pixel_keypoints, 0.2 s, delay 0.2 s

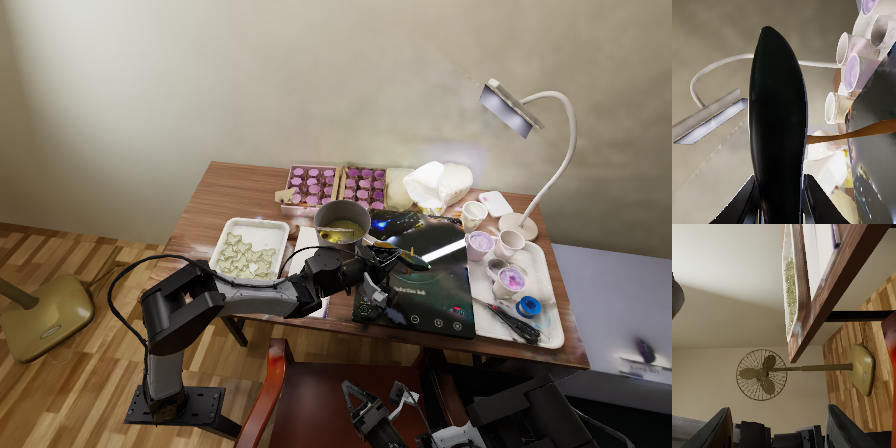R 27 356 690, -60 -57 56, 8 65 76, 45. L 137 75 746, 91 -31 26, 3 70 71, 21. Camera 847, 0 -62 -78

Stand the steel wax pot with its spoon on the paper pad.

R554826505513742501515755508 L483555499535542465535533484
